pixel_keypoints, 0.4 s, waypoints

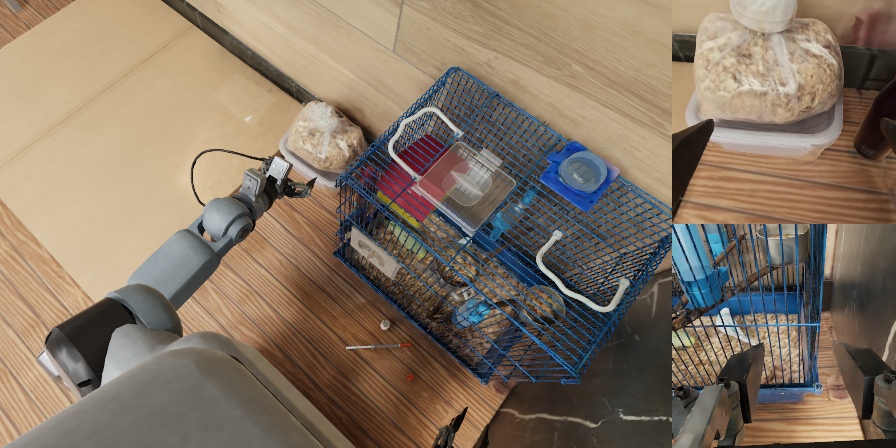R 266 377 763, 59 -48 65, 75 61 -24, 46. L -94 -147 1051, 45 -48 76, 84 51 -18, 101. Camera 1197, 0 -36 -93

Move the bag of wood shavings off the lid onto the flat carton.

R613872484626781483652817485 L460396506499378507457356502
